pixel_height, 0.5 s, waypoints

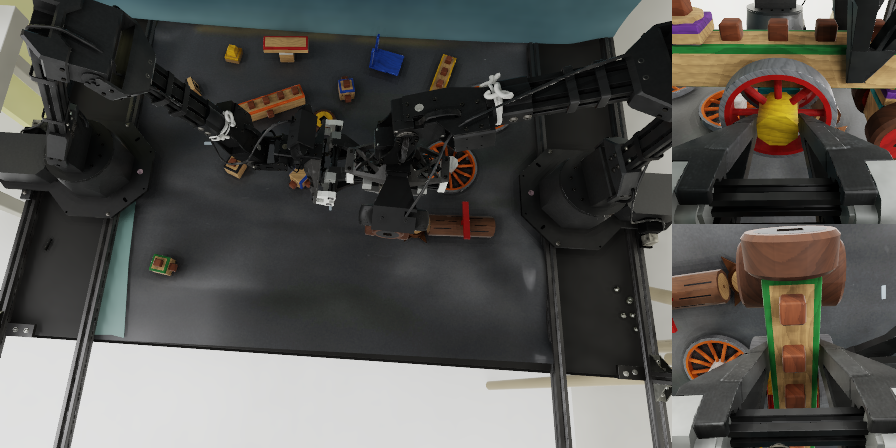R 101 665 248, 6 100 -7, -99 7 13, 31. L 71 705 306, 99 9 -9, -9 -3 -100, 27. Camera 811, 1 96 27, 100 -1 0

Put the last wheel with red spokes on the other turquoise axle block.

R387189150500498505469 L364167110500500499473
